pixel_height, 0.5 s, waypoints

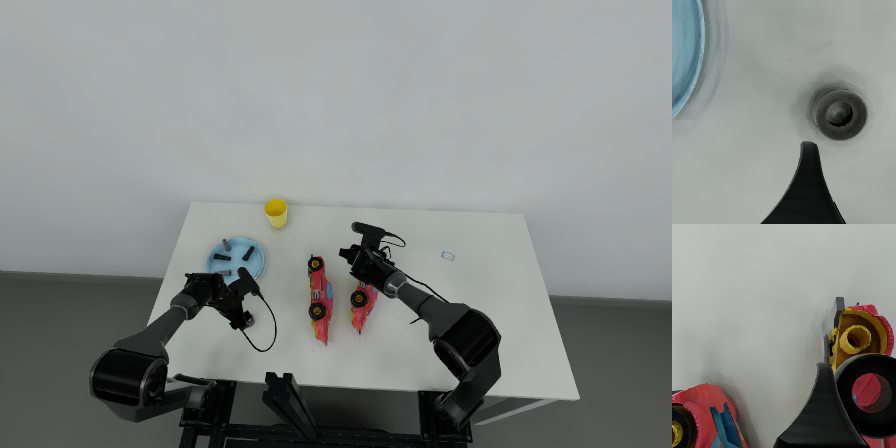R 83 867 495, 11 82 57, 96 5 -27, 45. L -271 946 359, 10 99 8, 63 0 -78, 57. Camera 1023, -1 82 57, 100 1 0

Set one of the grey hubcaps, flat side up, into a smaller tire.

R369255158501500499488 L240314077500500500499
